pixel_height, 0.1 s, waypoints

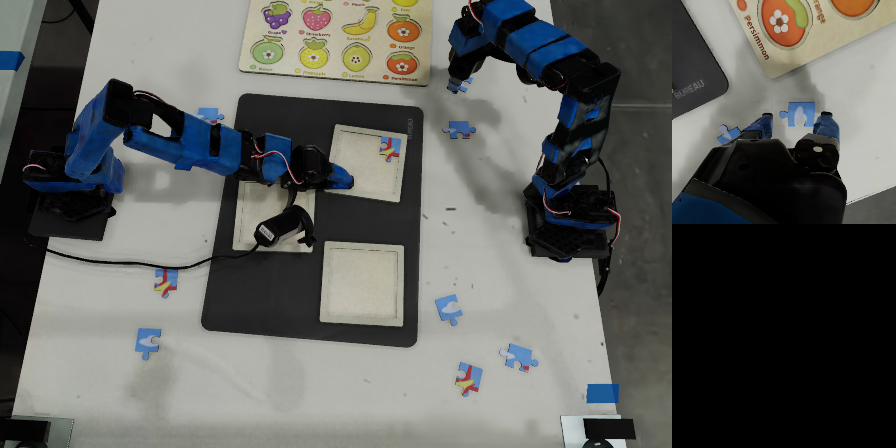R 197 644 467, -2 100 3, 50 -2 87, 47. L 30 652 300, 88 48 2, -48 88 -1, 2. Camera 681, 2 94 33, 100 -2 0

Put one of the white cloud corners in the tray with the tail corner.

R462078030500500500499 L343183014501500501499
